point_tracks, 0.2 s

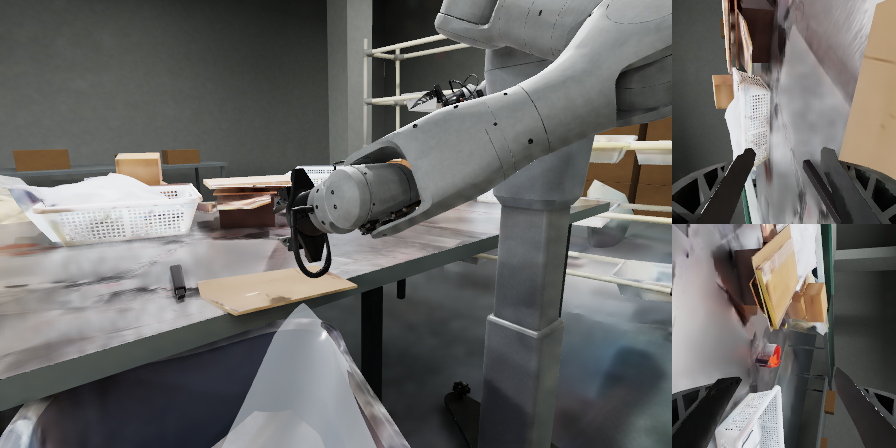R 263 -350 1260, -93 32 21, -35 -92 -15, 71. L -100 -2 678, -57 13 81, 18 98 -3, 50. Camera 266, -2 -98 -21
0: (451.0, 104.8, 1.235)
1: (419.7, 131.8, 1.267)
2: (410.9, 105.3, 1.253)
10: (315.0, 212.3, 0.581)
11: (283.3, 242.1, 0.677)
12: (276.3, 203.7, 0.679)

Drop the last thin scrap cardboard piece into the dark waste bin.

0: (451.1, 104.8, 1.235)
1: (419.7, 132.0, 1.267)
2: (410.9, 105.2, 1.252)
10: (318.6, 215.6, 0.573)
11: (285.2, 244.8, 0.669)
12: (277.8, 205.6, 0.670)
